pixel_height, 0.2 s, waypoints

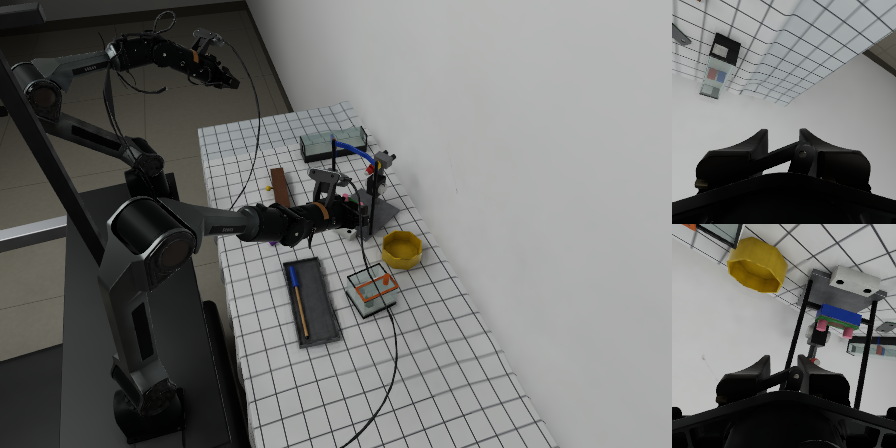R 46 673 695, 61 45 65, -79 27 55, 28. L -268 592 1079, 53 65 54, -75 7 66, 27. Camera 836, 0 72 69, 100 0 0

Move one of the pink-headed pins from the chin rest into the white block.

R354200142521506514499 L227077254503496498501
